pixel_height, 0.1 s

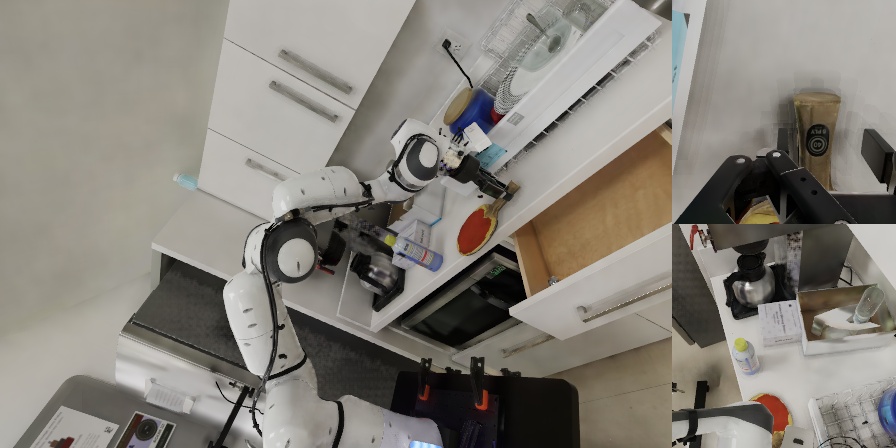R 6 517 863, -1 100 0, -24 0 -97, 58. Camera 542, -31 16 94, 46 89 0

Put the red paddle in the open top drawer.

R508193015501500501501
